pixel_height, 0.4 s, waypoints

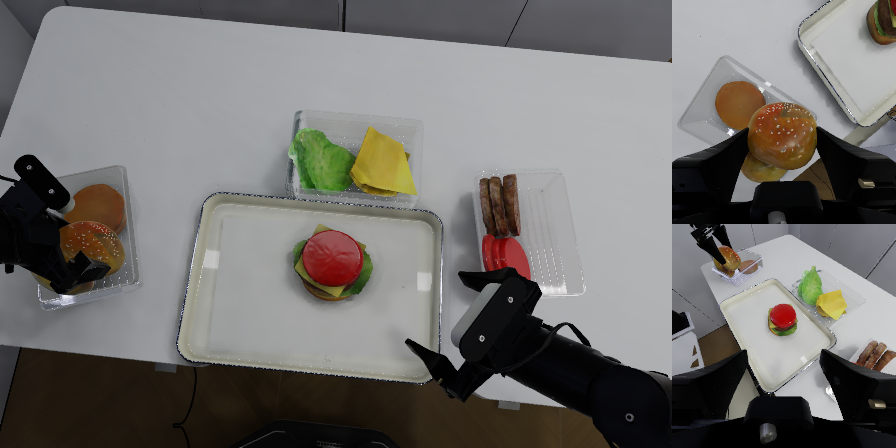R 129 585 94, -55 70 45, 65 2 76, 96. L -336 659 191, 26 95 16, 72 -8 -69, 82. Camera 759, 1 95 33, 100 -1 0

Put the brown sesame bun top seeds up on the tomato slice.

R444314175500500500501 L080240138519496508497
